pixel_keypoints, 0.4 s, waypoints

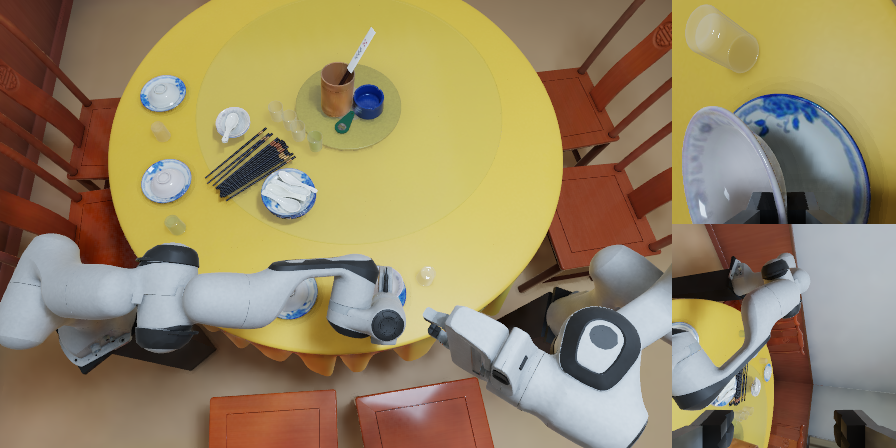R 156 160 685, -77 -38 51, -27 -53 -80, 57. L 132 213 1191, 8 -1 100, -4 100 1, 4. Camera 1264, -1 -39 -92

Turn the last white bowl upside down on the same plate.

R669711500599662503594635497 L545627488543618490543609490
